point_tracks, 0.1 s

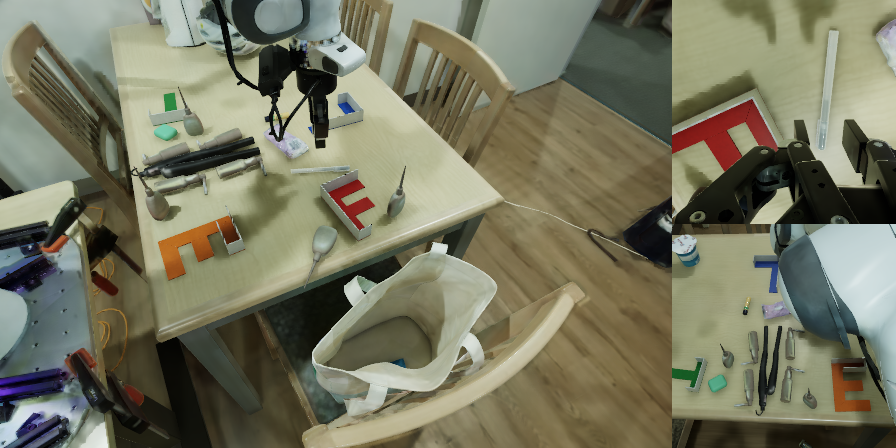R -35 -183 749, 0 63 78, -13 -77 62, 31. Camera 584, 0 -63 -78
0: (317.0, 84.4, 0.656)
1: (320.7, 145.2, 0.733)
2: (318.2, 130.1, 0.765)

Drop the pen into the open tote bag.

0: (316.6, 87.2, 0.683)
1: (319.7, 145.6, 0.760)
2: (318.2, 130.9, 0.792)
